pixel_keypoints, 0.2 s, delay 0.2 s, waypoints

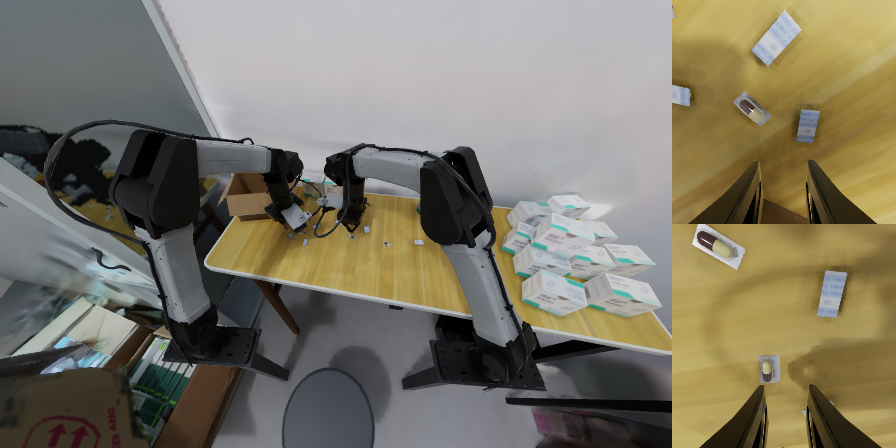R 51 6 667, 3 65 76, 35 -72 60, 27. L -152 0 682, 4 64 77, -74 54 -41, 30. Camera 553, -4 -65 -76

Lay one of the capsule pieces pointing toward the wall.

R517464503514512503518499496 L445461501448507499459498495
